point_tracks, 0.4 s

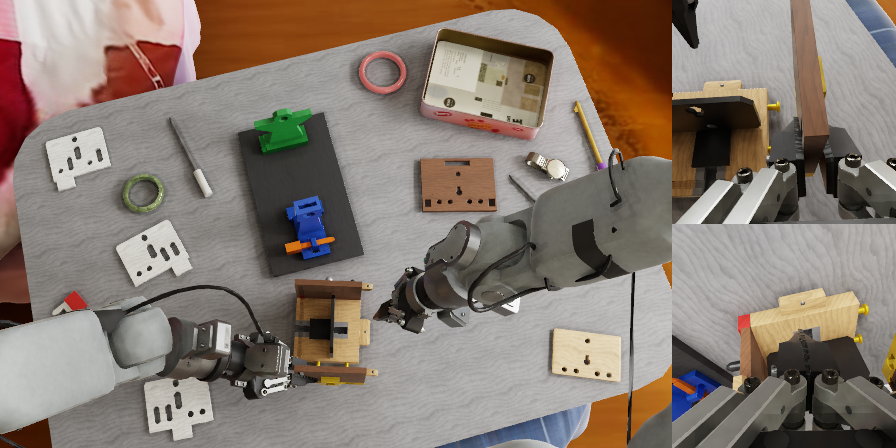R 62 140 1176, -46 34 82, -18 87 -46, 0. L -34 220 1141, 70 28 66, -3 93 -36, 9. Camera 1254, 0 -33 -95
0: (421.5, 296.6, 1.077)
1: (378.5, 311.5, 1.181)
2: (376.4, 323.9, 1.171)
10: (247.9, 362.8, 1.062)
11: (311.7, 386.0, 1.136)
12: (312.6, 366.2, 1.146)

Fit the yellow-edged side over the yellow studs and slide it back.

0: (401.3, 300.9, 1.100)
1: (361.8, 320.4, 1.201)
2: (359.4, 332.2, 1.190)
10: (250.2, 363.2, 1.093)
11: (312.5, 382.8, 1.168)
12: (313.3, 369.3, 1.175)
